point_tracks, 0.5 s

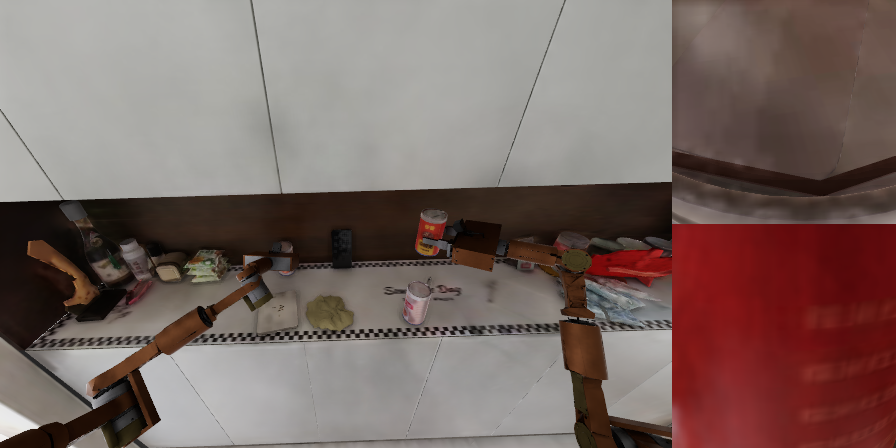R 267 29 634, -80 -16 58, 59 -43 69, 64. L -196 117 850, 10 -2 99, 99 3 -10, 79. Base. Camera 618, -2 -86 -52
0: (482.9, 243.7, 0.565)
1: (427.5, 241.8, 0.606)
2: (436.6, 227.8, 0.663)
10: (271.0, 261.4, 0.731)
11: (296.5, 256.0, 0.845)
12: (270.5, 254.8, 0.855)
base: (0.000, 0.000, 0.000)

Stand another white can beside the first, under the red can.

0: (482.8, 243.7, 0.565)
1: (427.8, 241.3, 0.608)
2: (436.3, 228.2, 0.662)
10: (271.5, 261.1, 0.734)
11: (295.2, 255.7, 0.849)
12: (272.5, 254.7, 0.857)
